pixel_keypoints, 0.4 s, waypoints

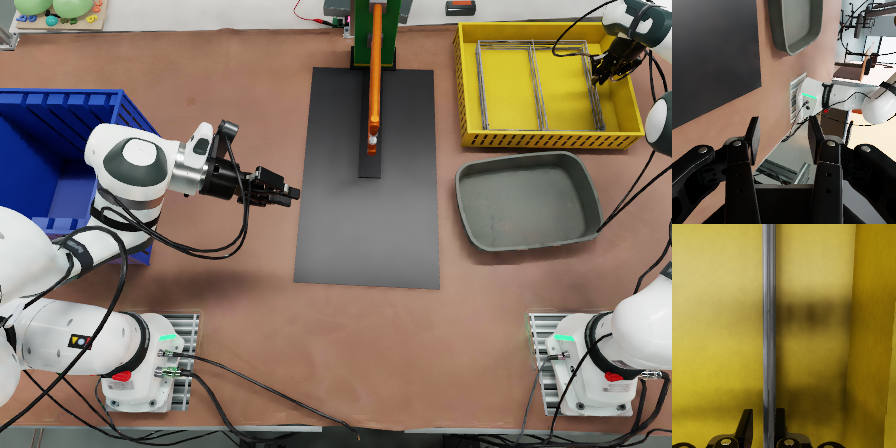R 757 -415 1159, 2 36 93, 100 2 -3, 18. L -93 -53 814, 88 23 41, 46 -27 -85, 45. Camera 1041, -3 -33 -94

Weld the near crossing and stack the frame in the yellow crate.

R810201423770256431787256431 L396437500462452497449469503
